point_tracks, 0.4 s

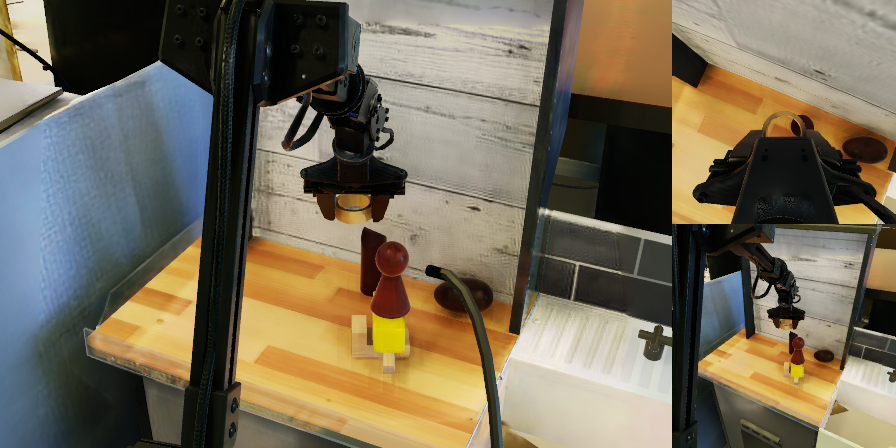R 18 -19 884, 2 54 84, 100 2 -4, 39. Camera 565, 0 -85 -53
0: (353.1, 130.1, 0.783)
1: (324.3, 204.5, 0.885)
2: (383.2, 205.5, 0.883)

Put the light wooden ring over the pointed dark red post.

0: (369.7, 137.6, 0.790)
1: (342.0, 211.8, 0.891)
2: (394.2, 213.1, 0.889)
